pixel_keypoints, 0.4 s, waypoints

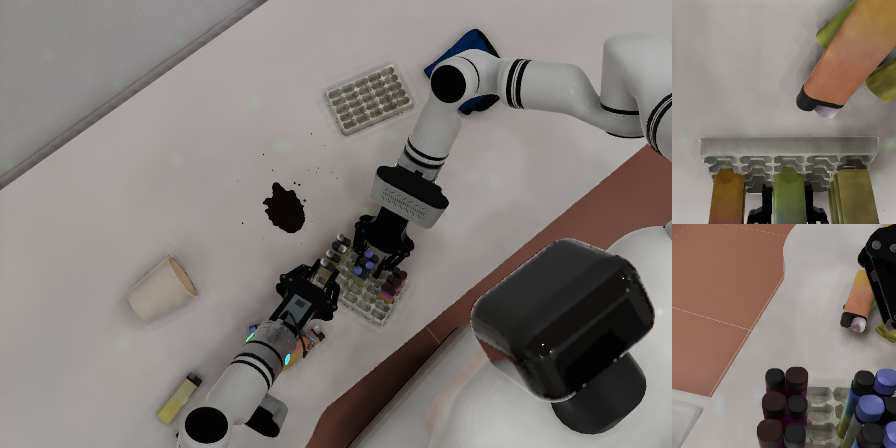R 51 59 1207, -33 73 59, -86 -50 13, 26. L -17 70 1152, 41 -53 75, -86 -50 12, 21. Camera 1203, 0 -26 -97

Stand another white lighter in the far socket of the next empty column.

R565469500548572500520546500 L451651506483568504495579506
